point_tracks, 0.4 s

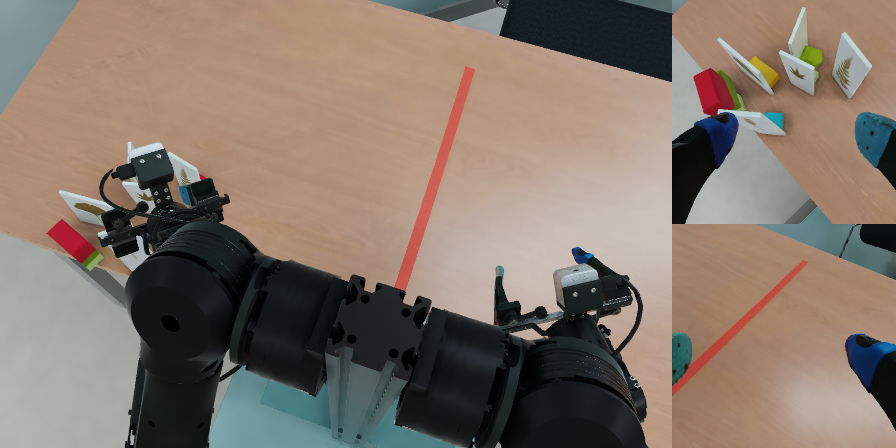R 265 53 788, -17 -74 65, 97 -23 -1, 95. L -250 -27 832, -47 -28 84, 87 -34 37, 75. Camera 970, 0 -40 -92
0: (578.9, 345.1, 0.710)
1: (496.0, 275.1, 0.788)
2: (582.4, 254.8, 0.788)
10: (175.5, 229.2, 0.731)
11: (187.3, 193.0, 0.849)
12: (119.9, 215.5, 0.814)

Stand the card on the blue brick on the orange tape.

10: (129.8, 252.9, 0.732)
11: (158.8, 215.3, 0.852)
12: (91.5, 238.6, 0.827)
